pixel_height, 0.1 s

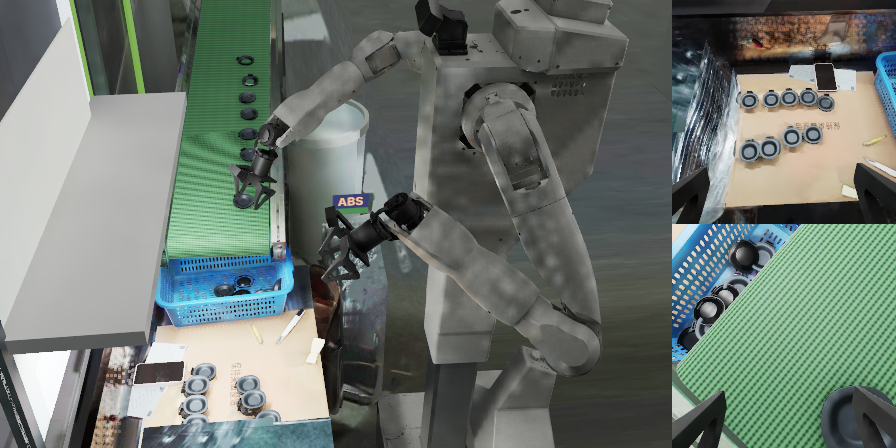R -262 1125 1771, -39 88 -27, -69 -8 72, 79. L -23 944 1223, -79 61 -7, -8 1 100, 89. Base. Head -6 61. Camera 1418, 0 56 83, 100 0 0

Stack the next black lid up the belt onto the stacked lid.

R248197293501503500501 L325264474500500500500 B500500500
